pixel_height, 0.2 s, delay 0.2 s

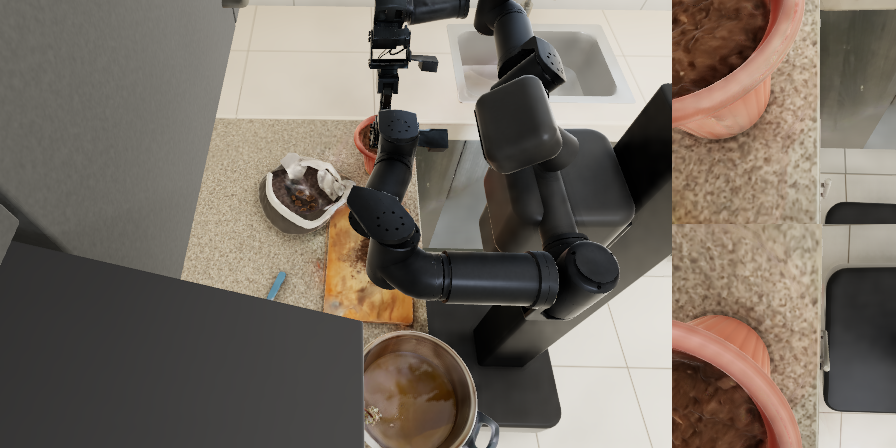R 134 928 929, -1 94 -35, -2 -35 -93, 18. L 129 928 773, 1 92 38, -2 38 -92, 19. Camera 1054, 0 85 53, 100 0 0

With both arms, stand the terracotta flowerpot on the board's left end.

R389106197501500500482 L390152197500500500481
